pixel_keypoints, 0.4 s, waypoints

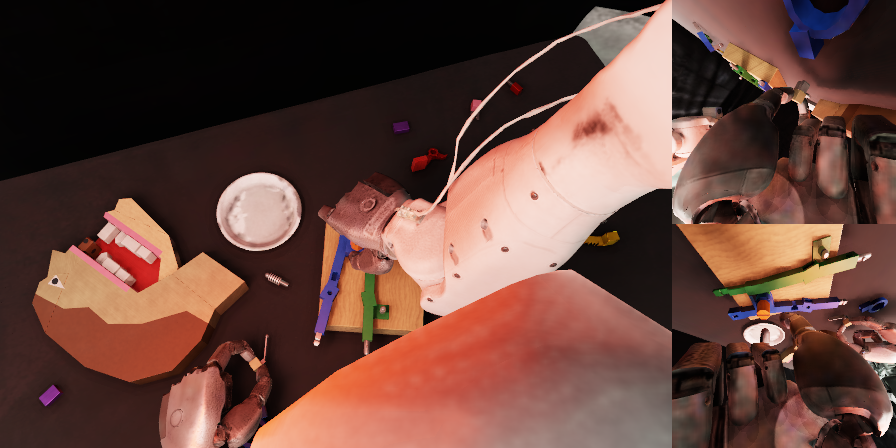R 19 25 737, -6 27 96, 41 89 -22, 26, tips -52 -75 197, -49 -109 197, -28 -77 96, -8 -81 89, 9 -88 81. L -109 192 737, 47 -23 85, -72 -65 22, 11, tips -49 83 191, -48 103 192, -29 79 95, -10 81 92, 9 87 82. Camera 801, 0 -37 -93

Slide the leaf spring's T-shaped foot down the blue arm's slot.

R522490500506502501521551499t500499500i500500500m500500500 L360775489415699489425714492i500500500
